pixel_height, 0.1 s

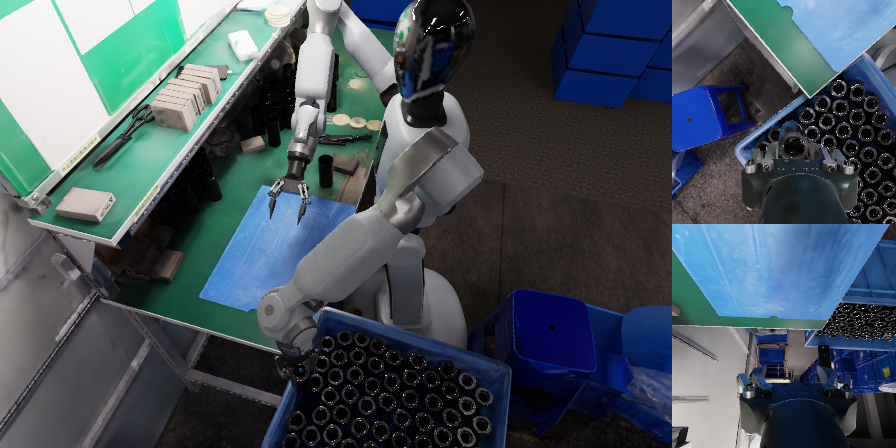R -144 887 751, -21 49 -84, 97 0 -24, 77. L -83 955 351, -1 100 1, 84 0 54, 46. Camera 1093, 0 77 64, 100 0 0

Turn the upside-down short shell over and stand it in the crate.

R284220206500500500501 L303383082498498499484
